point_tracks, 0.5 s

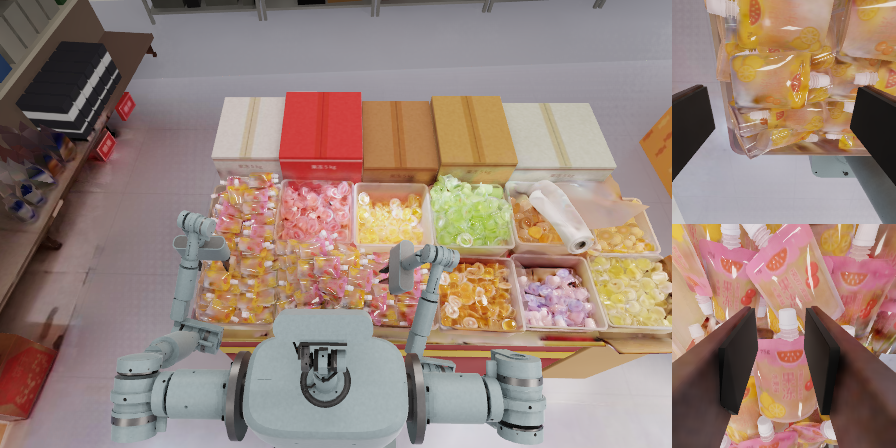R 165 182 1393, -30 33 90, -8 93 -37, 30. L -420 145 1392, 0 51 86, 100 2 -1, 88. Camera 1527, -2 -52 -85
0: (399.2, 268.8, 1.285)
1: (384.2, 269.8, 1.402)
2: (383.7, 284.0, 1.384)
10: (203.8, 250.3, 1.289)
11: (229.3, 266.6, 1.391)
12: (198.0, 265.9, 1.392)

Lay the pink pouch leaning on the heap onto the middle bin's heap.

0: (394.6, 271.6, 1.305)
1: (379.7, 272.6, 1.421)
2: (379.2, 286.1, 1.404)
10: (204.4, 250.6, 1.289)
11: (229.8, 267.0, 1.391)
12: (198.6, 266.2, 1.393)
